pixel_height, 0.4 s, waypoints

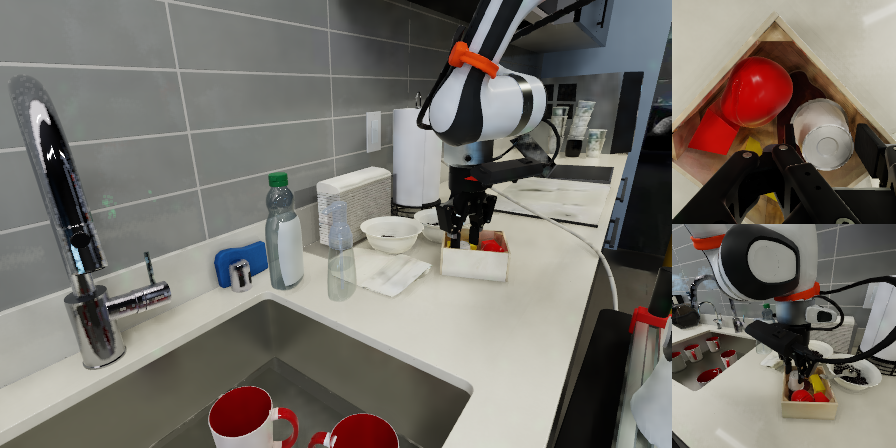R 255 287 675, 2 100 -1, -90 1 -43, 49. Camera 352, -1 33 94, 100 4 0

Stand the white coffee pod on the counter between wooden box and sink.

R461249049501500502501
